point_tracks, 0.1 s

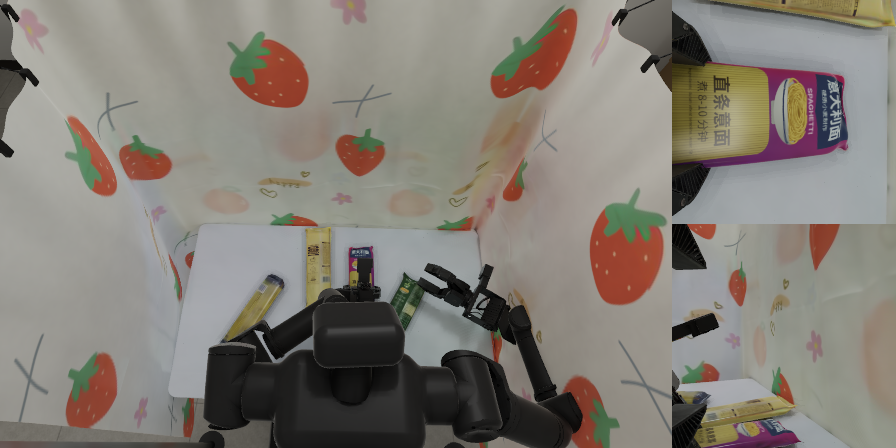R 247 145 1224, -85 -47 25, 0 48 88, 108. L 87 223 1383, 3 -1 100, 100 3 -3, 78. Camera 1333, 1 -48 -88
0: (452.8, 291.6, 1.194)
1: (420.7, 263.3, 1.168)
2: (413.1, 278.9, 1.281)
10: (362.4, 295.2, 1.263)
11: (375.3, 289.1, 1.382)
12: (347.0, 288.0, 1.384)

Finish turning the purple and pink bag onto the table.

0: (453.4, 291.8, 1.194)
1: (421.3, 263.4, 1.169)
2: (413.8, 279.1, 1.281)
10: (362.2, 295.1, 1.268)
11: (372.8, 288.7, 1.387)
12: (348.5, 287.6, 1.389)
